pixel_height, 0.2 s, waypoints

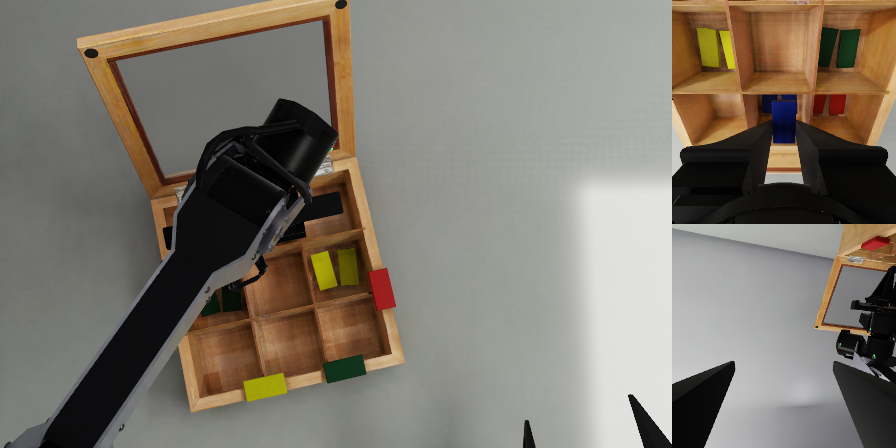R 235 646 -58, -24 5 97, -96 12 -24, 88. L -51 770 132, -3 99 14, -98 0 -21, 20. Camera 869, 4 98 17, 100 -4 0

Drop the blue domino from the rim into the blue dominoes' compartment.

L263217079501500500493
